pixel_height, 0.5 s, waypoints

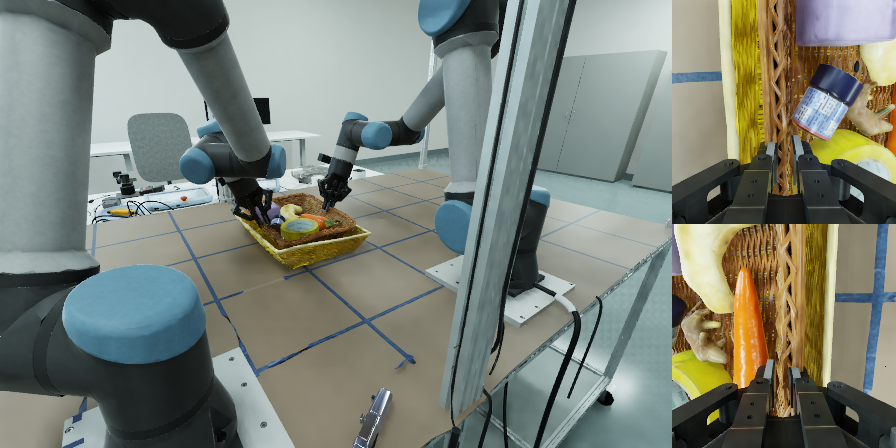R -24 345 997, -31 93 -20, 78 36 51, 10. L -214 348 873, 31 93 20, 78 -37 51, 10. Camera 440, 0 38 93, 100 0 0

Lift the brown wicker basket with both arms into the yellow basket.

R329210082500500499512 L263224081500500500512
